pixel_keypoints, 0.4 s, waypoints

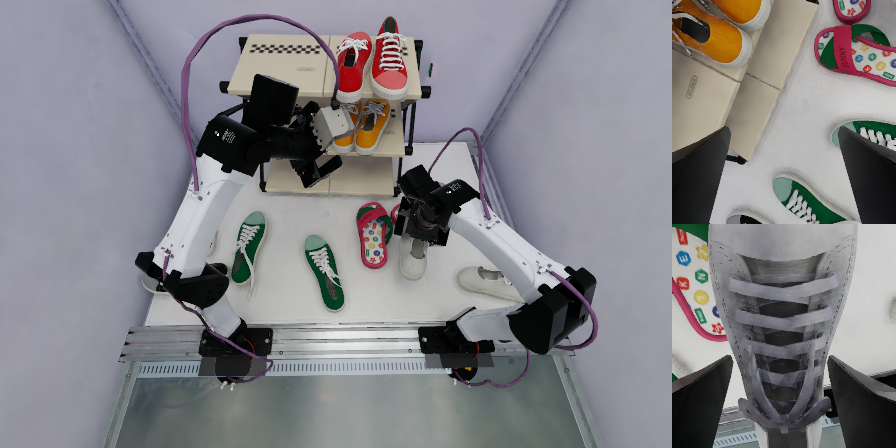R 218 37 769, 13 16 98, 96 25 -16, 79. L -35 -153 637, 63 -14 77, 37 92 -13, 88. Camera 849, -1 -50 -86

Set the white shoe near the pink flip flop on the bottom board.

R586517463557518457579517485 L433410533488450483470403542
